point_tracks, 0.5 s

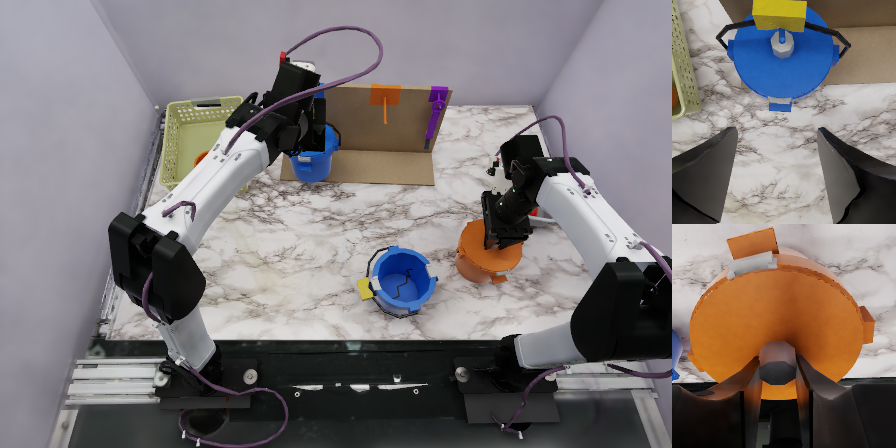R 338 36 816, 2 33 94, 100 1 -2, 26. L -78 -181 793, 4 -35 94, 100 6 -2, 65. Camera 852, 0 -49 -87
0: (518.4, 221.9, 0.702)
1: (483.3, 240.8, 0.816)
2: (505.0, 241.0, 0.815)
10: (289.6, 146.0, 0.681)
11: (319.0, 138.1, 0.792)
12: (278.1, 136.0, 0.794)

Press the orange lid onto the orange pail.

0: (520.9, 218.0, 0.693)
1: (491.1, 236.8, 0.807)
2: (500.6, 236.9, 0.807)
10: (289.6, 145.9, 0.681)
11: (319.0, 138.0, 0.792)
12: (278.1, 135.8, 0.794)
